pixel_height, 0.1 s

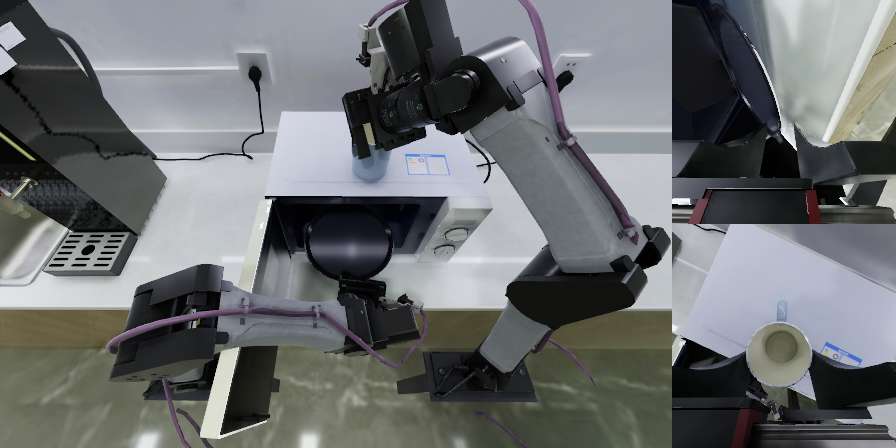R 71 323 404, -32 67 67, 90 0 43, 79. L 24 598 232, 9 62 78, -7 78 -62, 42. Camera 668, 0 83 56, 100 0 0

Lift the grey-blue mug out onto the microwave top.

R378145350503501502459 L346282068503500501518
